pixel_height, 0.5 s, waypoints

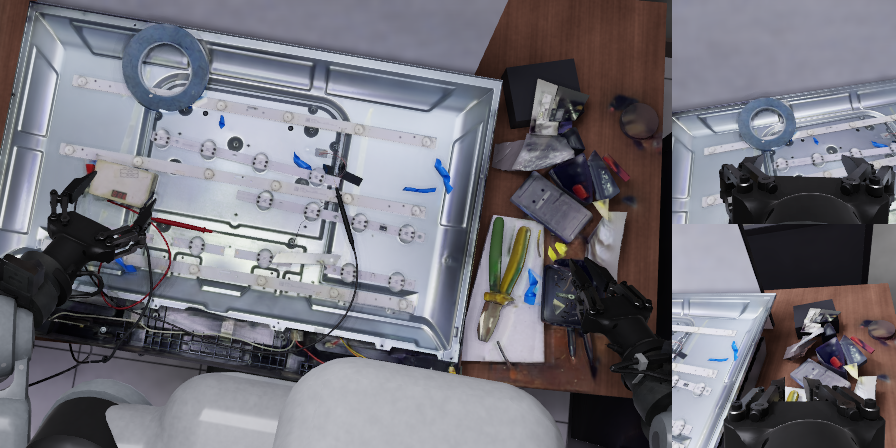R 332 1159 144, -23 64 73, 97 20 13, 23. L -282 1119 241, 35 57 74, 91 -1 -42, 89. Camera 1361, 0 99 17, 100 0 0

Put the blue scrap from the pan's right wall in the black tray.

R490202162441470484499
